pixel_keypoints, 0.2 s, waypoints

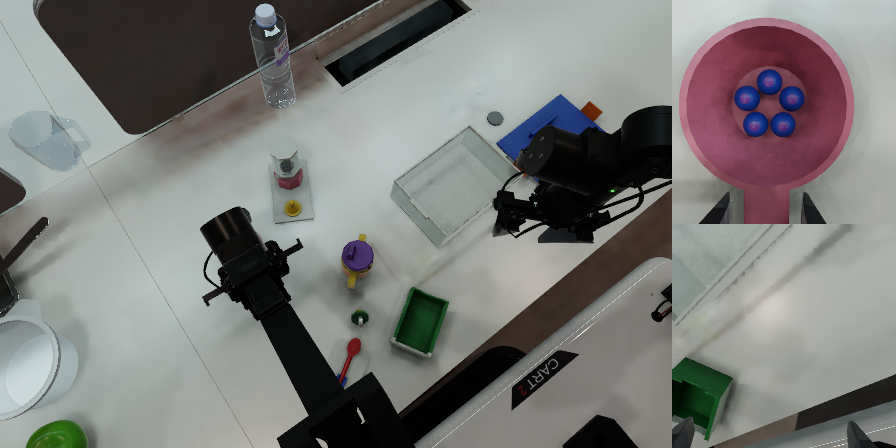R 280 16 678, -20 42 88, 98 14 16, 76. L -139 80 767, -18 8 98, 86 -48 19, 33. Camera 772, 0 -37 -93

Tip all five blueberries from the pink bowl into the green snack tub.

R737459500656509501710521500 L419575502435557502405583501
